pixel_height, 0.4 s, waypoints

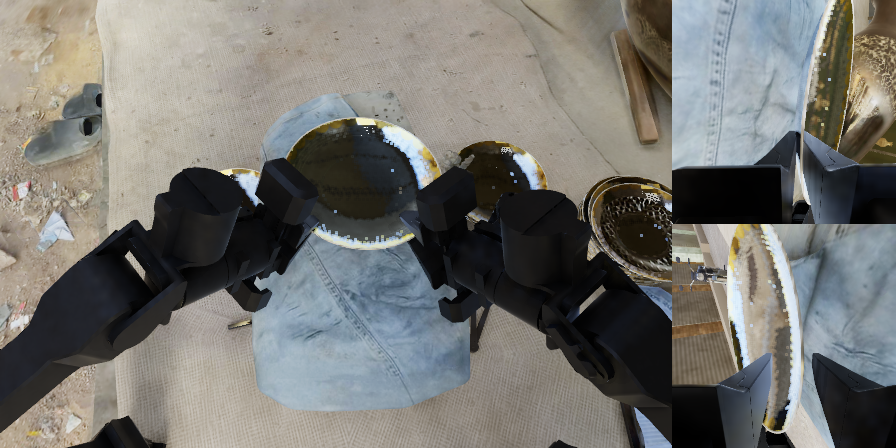R 97 474 263, -56 48 68, 29 88 -38, 28. L -25 473 266, 63 50 59, 37 -86 34, 1. Camera 823, 1 87 49, 100 -1 0

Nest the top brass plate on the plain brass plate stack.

R412229345498500502472 L309224350500500500499
